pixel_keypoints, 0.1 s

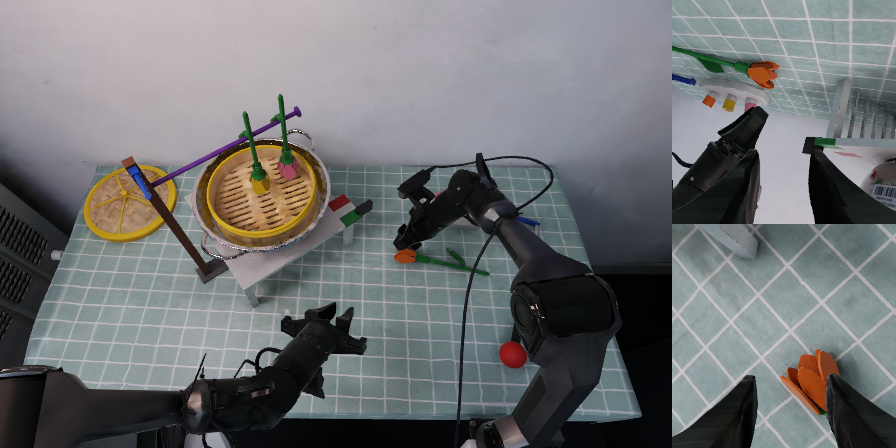R 148 29 850, -34 40 85, 69 -51 51, 36. L 7 155 692, 41 -30 86, -91 -15 38, 26. Camera 849, 0 -50 -87

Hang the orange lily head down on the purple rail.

R604490505570542506584512508 L471693500491628501517638498
